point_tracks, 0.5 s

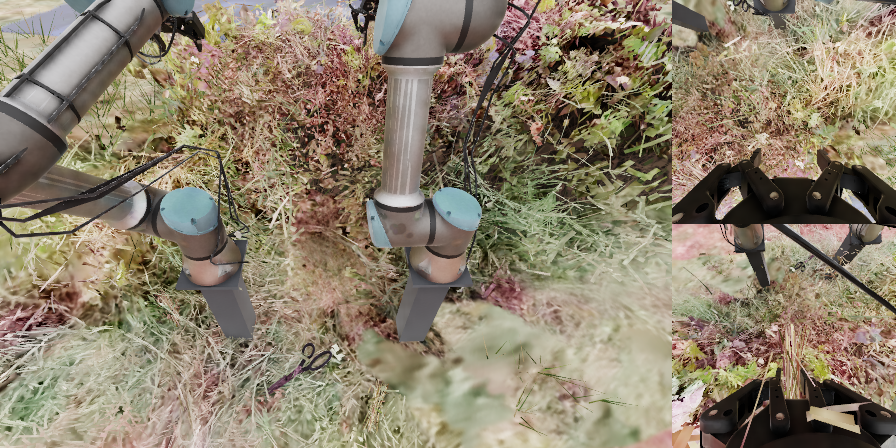R 113 -586 1078, -1 68 74, -100 -4 2, 33. L -396 -451 865, -1 24 97, -100 1 -1, 88. Camera 1437, 1 -68 -74
0: (374.7, -1.7, 0.990)
1: (379.2, 42.2, 1.078)
2: (362.8, 41.7, 1.079)
10: (159.4, 9.1, 0.749)
11: (161.8, 49.3, 0.864)
12: (203.7, 49.1, 0.866)

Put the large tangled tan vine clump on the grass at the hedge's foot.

0: (374.2, -28.1, 0.884)
1: (373.7, 22.9, 0.972)
2: (366.8, 22.7, 0.973)
